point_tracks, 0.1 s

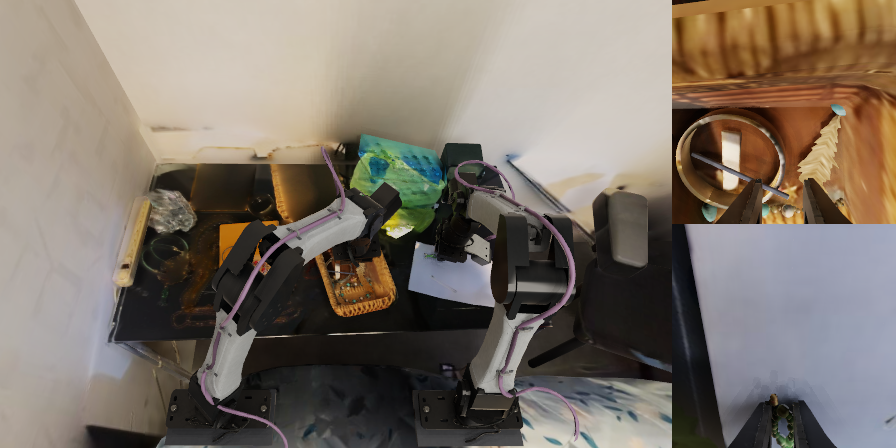R 262 78 981, -10 51 85, -22 82 -52, 10. L 39 78 925, -4 40 91, 99 -9 8, 18. Camera 893, 1 -52 -86
0: (459.2, 231.2, 0.878)
1: (441.9, 250.1, 0.988)
2: (440.9, 260.4, 0.973)
10: (357.1, 238.5, 0.815)
11: (360.5, 256.6, 0.926)
12: (344.4, 258.2, 0.923)

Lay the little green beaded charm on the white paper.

0: (459.2, 231.2, 0.878)
1: (442.2, 247.8, 0.992)
2: (440.8, 262.8, 0.969)
10: (357.1, 239.4, 0.818)
11: (360.1, 257.3, 0.930)
12: (344.3, 259.3, 0.926)
